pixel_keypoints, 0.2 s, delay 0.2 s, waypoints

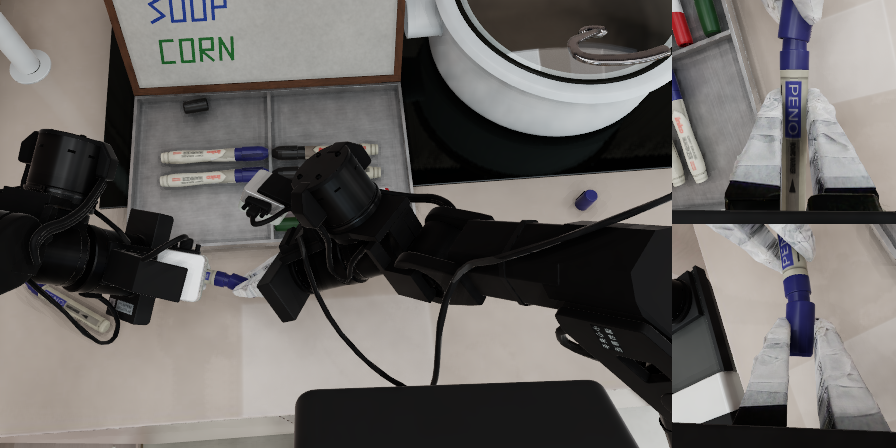R -96 62 613, -80 26 54, 34 -56 76, 16. L -148 54 617, 56 18 81, -21 98 -8, 15. Camera 684, 0 -35 -94

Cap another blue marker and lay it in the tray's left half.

R492527510400592510407574490 L264554502361592501365565500
